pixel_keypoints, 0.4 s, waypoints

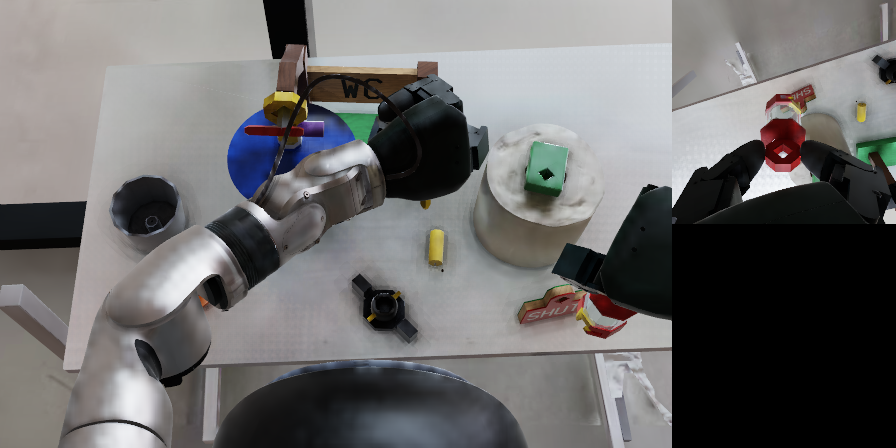R 229 48 603, 10 22 97, -96 -25 16, 28, tips -14 68 131, -15 104 129, -50 44 61. L 87 -96 745, 2 -32 95, 100 2 -1, 22, tips 26 71 121, 30 100 126, 53 42 46. Camera 766, -3 -46 -89

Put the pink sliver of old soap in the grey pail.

R835551500799595504774586497t500500500i500500500 L601583412598510426576509426i500500500
